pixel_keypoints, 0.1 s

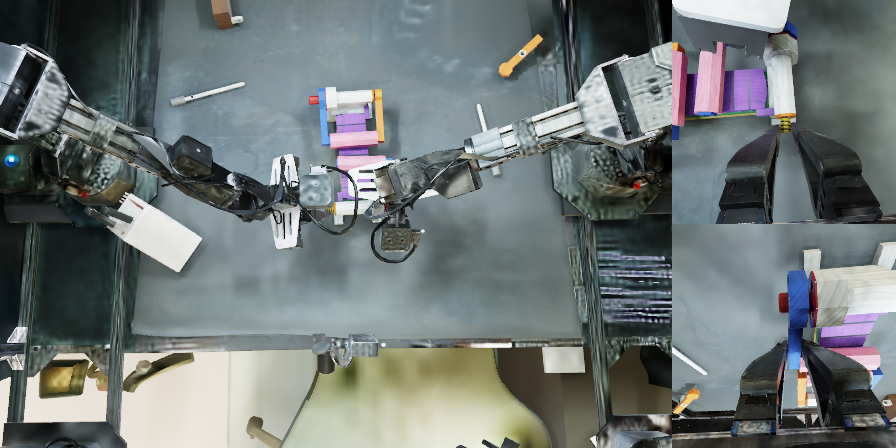R 95 -82 1000, 1 -7 100, -100 1 1, 12. L -21 -27 986, 65 11 75, 5 98 -18, 10. Camera 1039, -1 -18 -98

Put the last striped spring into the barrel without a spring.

R559430500559431500547432500 L439463499490485499489469497
